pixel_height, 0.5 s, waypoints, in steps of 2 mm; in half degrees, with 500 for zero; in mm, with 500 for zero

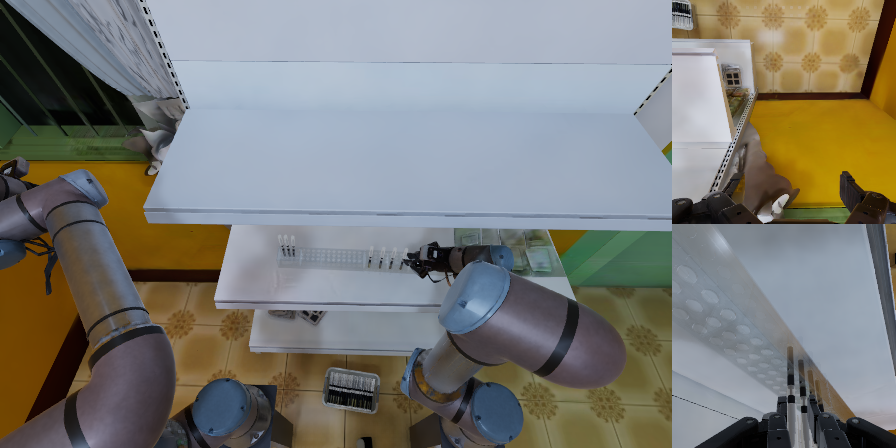R 220 1000 555, -63 67 39, -53 -2 -84, 22. L -641 664 512, 0 88 48, -100 -2 3, 88. Camera 1656, -2 82 57, 100 2 0

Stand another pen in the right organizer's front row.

R384268332499500500500 L077211496
